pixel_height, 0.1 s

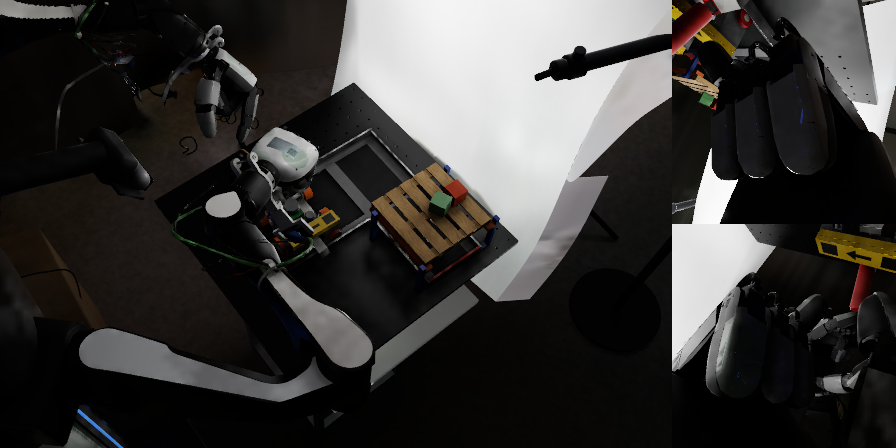R -109 987 674, -41 75 53, -65 17 -74, 24, tips 37 96 70, 38 47 74, 23 74 6, 39 72 -7, 54 70 -20. L -201 1000 782, 35 19 -92, 65 65 39, 53, tips 34 -113 76, 35 -34 80, 19 -74 13, 34 -73 0, 48 -73 -14. Camera 1142, 0 86 51, 100 0 0

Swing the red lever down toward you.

R294202160480493493507t500500500i500500500 L226135145525515483497r500500500
